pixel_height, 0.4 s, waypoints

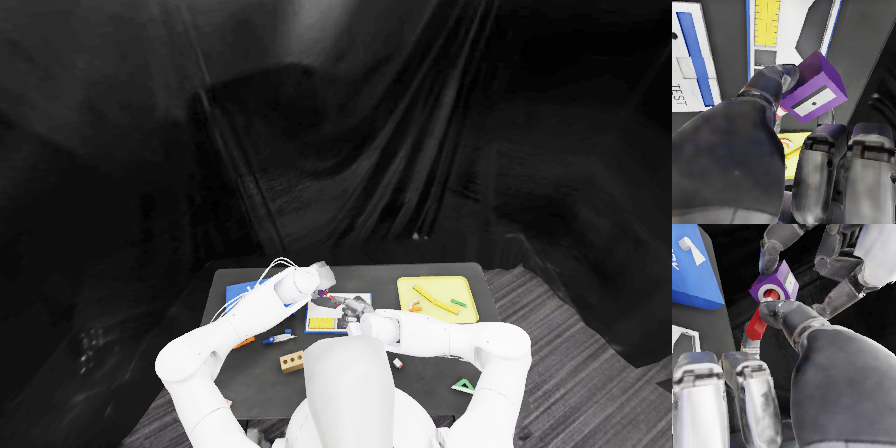R -38 1004 538, -92 3 38, -16 -94 -30, 9, tips -40 -88 194, -40 -103 194, -22 -77 99, -3 -78 93, 16 -85 82. L -85 986 571, -22 93 29, 64 -9 77, 31, tips -50 72 198, -50 113 197, -28 75 100, -8 77 94, 9 86 86. Camera 1231, -2 75 66, 100 3 0

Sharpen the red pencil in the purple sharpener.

R334300232476497516491t500501500i500500500 L320289247506504489469i500500500r500500500
